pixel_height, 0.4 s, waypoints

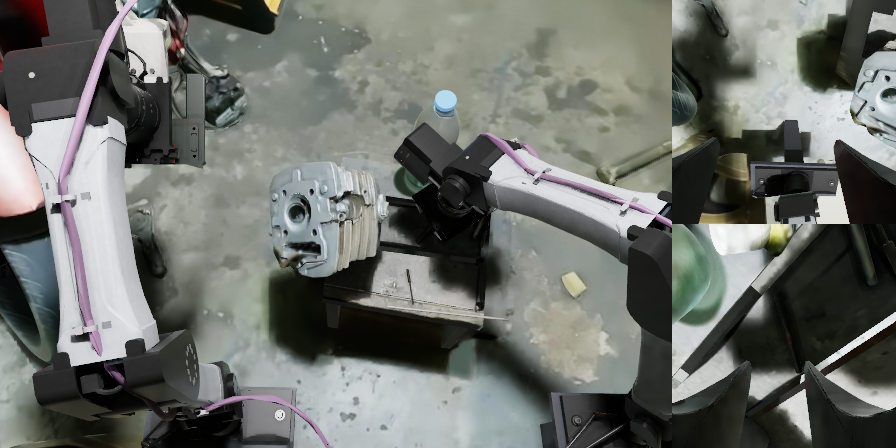R 161 822 384, 15 93 33, 53 20 -82, 39. L -217 570 351, 1 89 45, 100 0 0, 87. Camera 872, 0 91 41, 100 0 0

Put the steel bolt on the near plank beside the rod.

R431227015492501494501 L163156302500500500500
